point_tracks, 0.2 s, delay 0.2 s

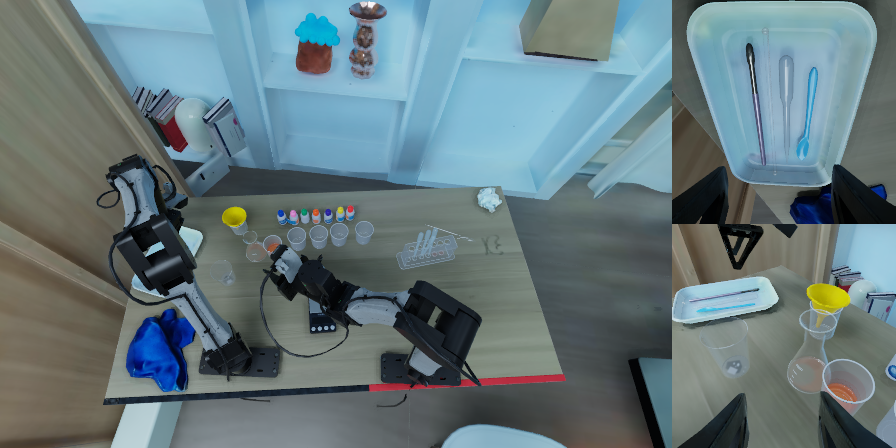R -161 106 906, -80 -30 52, 54 -75 40, 42. L -471 32 975, -14 62 77, 96 28 -5, 59. Camera 987, 1 -47 -88
0: (308.6, 284.1, 0.844)
1: (265.3, 275.5, 0.894)
2: (280.0, 256.4, 0.919)
10: (153.0, 206.7, 0.883)
11: (177.6, 239.8, 0.973)
12: (150.6, 231.5, 0.977)

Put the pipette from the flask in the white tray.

0: (308.5, 284.0, 0.844)
1: (265.2, 275.5, 0.894)
2: (280.0, 256.3, 0.918)
10: (150.4, 205.9, 0.872)
11: (175.2, 238.9, 0.964)
12: (147.6, 230.3, 0.967)
